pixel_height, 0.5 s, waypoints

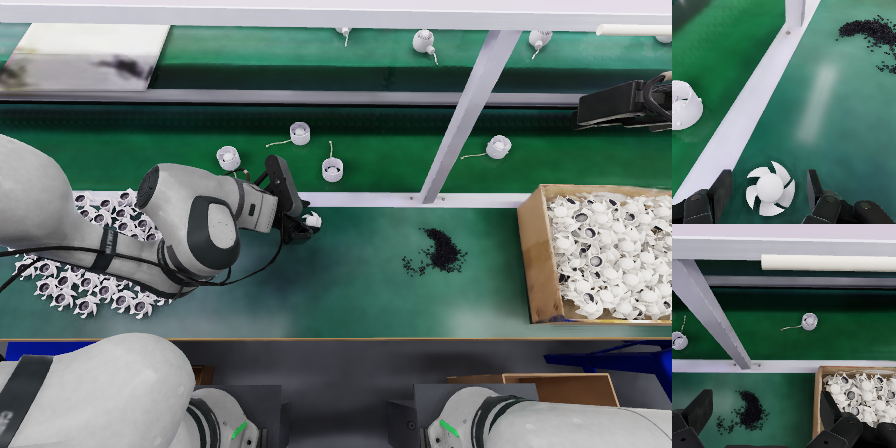R 330 304 278, 0 86 52, 100 1 -2, 89. L -44 685 338, 63 74 23, 34 1 -94, 66. Camera 720, 2 90 43, 100 -2 0

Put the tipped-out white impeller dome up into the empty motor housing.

R612122415500500500501 L312219022500500497499
